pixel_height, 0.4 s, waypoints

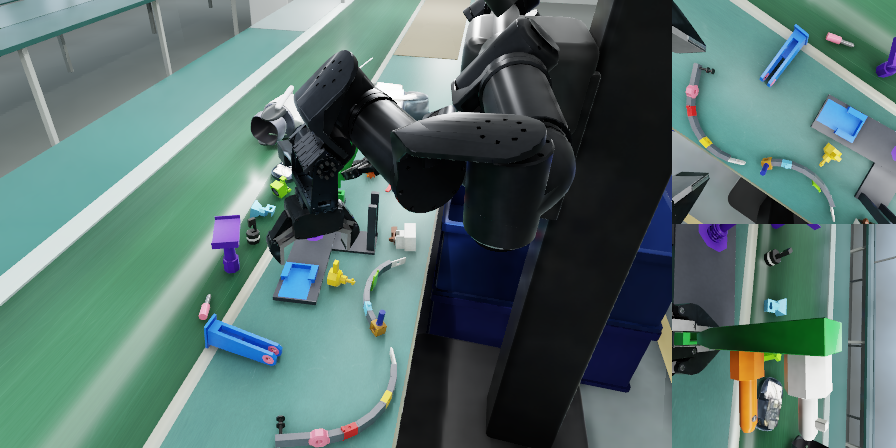R 34 681 1225, -85 52 13, 15 -1 99, 12. L -38 526 651, -4 99 10, 94 0 34, 107. Camera 788, 0 57 82, 100 0 0

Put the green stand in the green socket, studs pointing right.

R349175102498502503488 L314258263
